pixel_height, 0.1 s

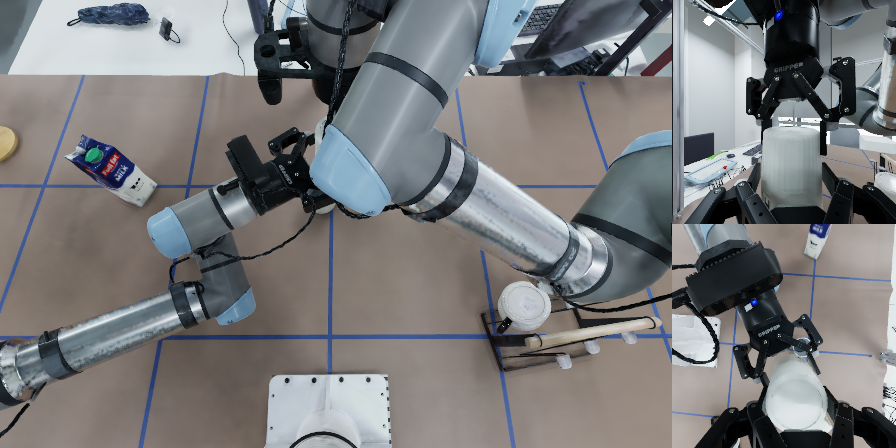R 8 431 305, 0 100 -1, -9 1 100, 78. L 11 466 308, 87 0 49, 49 -1 -87, 88. Camera 795, 1 94 35, 100 -1 0

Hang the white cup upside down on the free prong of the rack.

R350131374500500500483 L341151328500500500500
